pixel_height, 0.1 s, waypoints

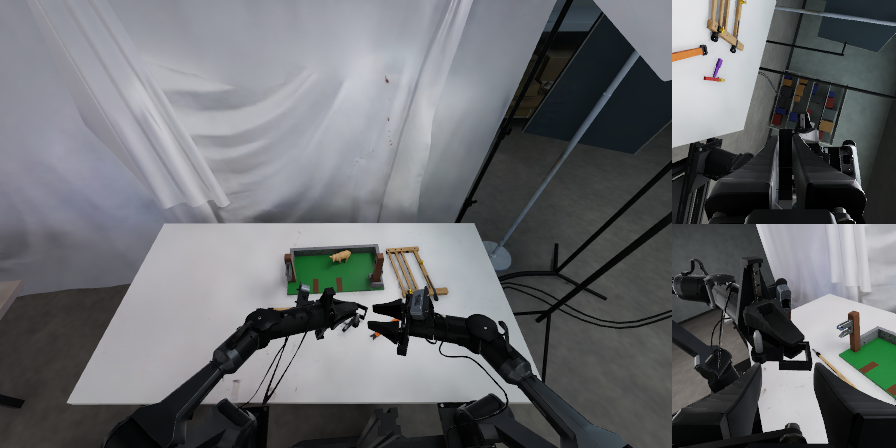R 92 650 283, -94 22 26, 32 28 91, 45. L 32 657 305, 91 26 31, 19 -95 25, 12. Camera 967, 0 75 66, 100 1 0

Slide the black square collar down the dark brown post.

R371314310498501497499 L351309308500500500488
